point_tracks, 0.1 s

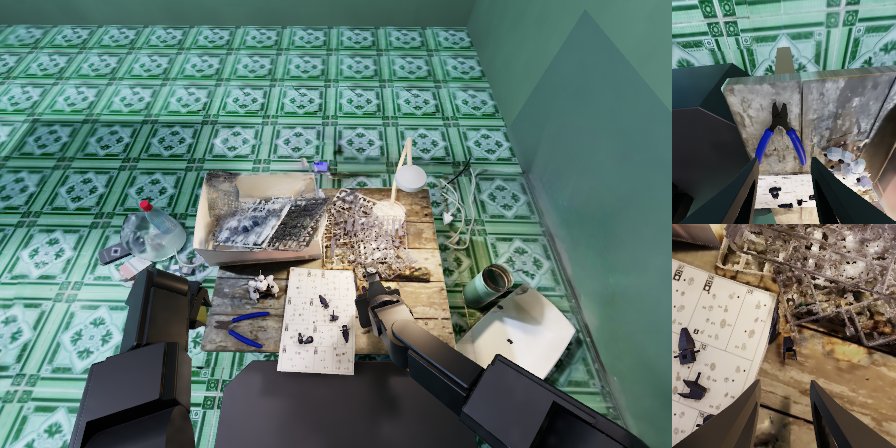R 85 184 744, -14 -2 99, 96 -24 13, 38. L -308 211 696, 23 50 83, 9 -86 50, 40. Base. Camera 798, 0 -50 -86
0: (384.7, 312.8, 0.625)
1: (359.1, 301.1, 0.740)
2: (381.0, 294.7, 0.748)
10: (167.8, 299.7, 0.597)
11: (207.9, 301.8, 0.711)
12: (199.8, 328.1, 0.681)
base: (0.000, 0.000, 0.000)

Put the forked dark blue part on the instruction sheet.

0: (386.4, 312.1, 0.631)
1: (360.7, 300.7, 0.746)
2: (382.9, 294.2, 0.754)
10: (167.8, 299.6, 0.597)
11: (208.0, 301.3, 0.712)
12: (199.7, 328.4, 0.681)
